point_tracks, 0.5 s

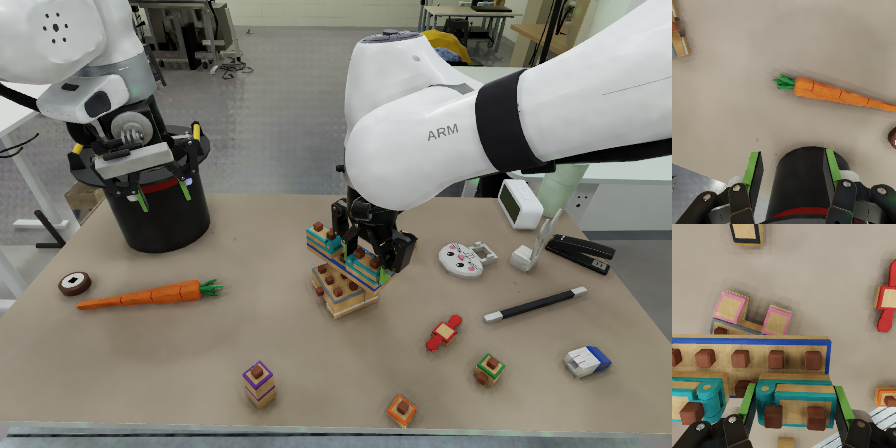R 50 69 604, -1 78 62, 72 44 -54, 64. L -271 -40 591, 3 74 67, -89 33 -33, 54. Camera 562, 1 -78 -62
0: (372.5, 206.7, 0.530)
1: (347.9, 254.3, 0.627)
2: (387.4, 280.1, 0.582)
10: (136.2, 130.6, 0.510)
11: (140.9, 206.5, 0.579)
12: (189.3, 192.1, 0.603)

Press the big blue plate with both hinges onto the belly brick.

0: (364.6, 207.0, 0.553)
1: (352.9, 257.1, 0.642)
2: (367.7, 272.7, 0.613)
10: (135.9, 130.6, 0.510)
11: (140.7, 206.5, 0.579)
12: (189.2, 192.0, 0.603)
